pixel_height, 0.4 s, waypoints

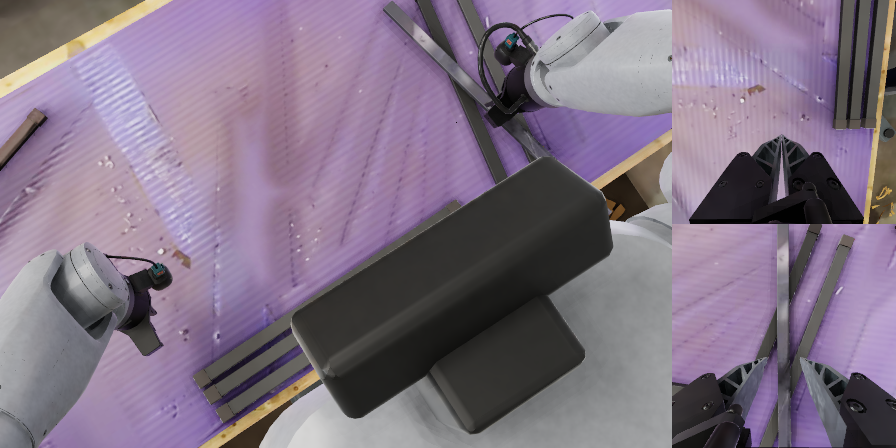R 247 1081 410, -17 97 19, 74 0 68, 40. L -264 1063 98, 7 100 5, 56 0 -83, 0. Camera 1147, 0 98 20, 100 0 0

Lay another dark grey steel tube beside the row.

R496109027500499500501 L144310084500500500500
